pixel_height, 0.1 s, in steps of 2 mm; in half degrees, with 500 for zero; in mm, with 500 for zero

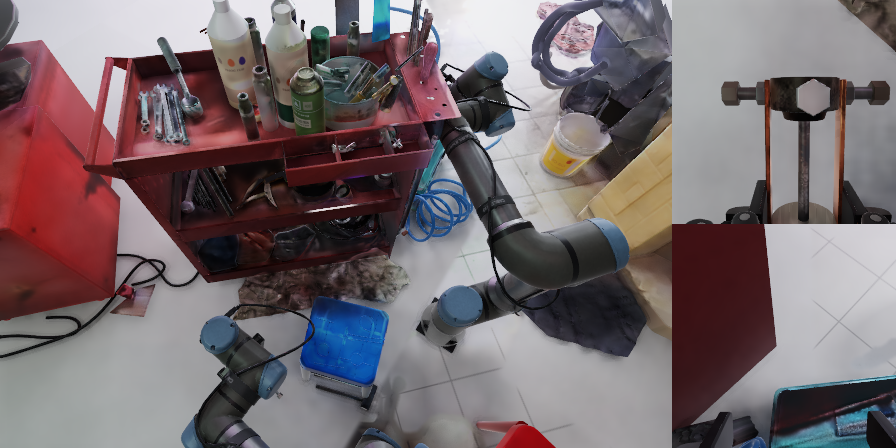R 271 882 871, -38 89 26, 55 -1 83, 88. L -244 1093 189, -1 100 1, 66 0 75, 47. Camera 1296, 0 87 50, 100 0 0

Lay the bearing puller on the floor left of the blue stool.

L233391057499478499461
